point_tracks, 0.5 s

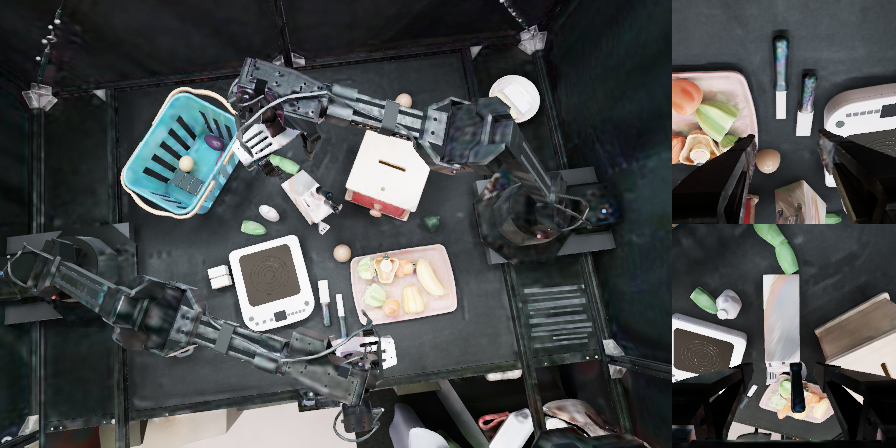R -76 -109 737, 17 37 91, 81 -58 9, 55. L 19 214 747, -3 1 100, -99 15 -3, 38. Camera 898, 0 -17 -98
0: (274.5, 125.5, 0.627)
1: (277.8, 176.1, 0.733)
2: (311.2, 152.9, 0.740)
10: (350.3, 361.1, 0.627)
11: (330.4, 342.2, 0.746)
12: (361.5, 337.1, 0.748)

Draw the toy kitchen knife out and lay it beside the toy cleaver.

0: (274.5, 125.4, 0.627)
1: (277.6, 176.1, 0.733)
2: (311.3, 152.8, 0.740)
10: (350.1, 361.3, 0.625)
11: (330.3, 342.3, 0.744)
12: (361.9, 337.2, 0.746)
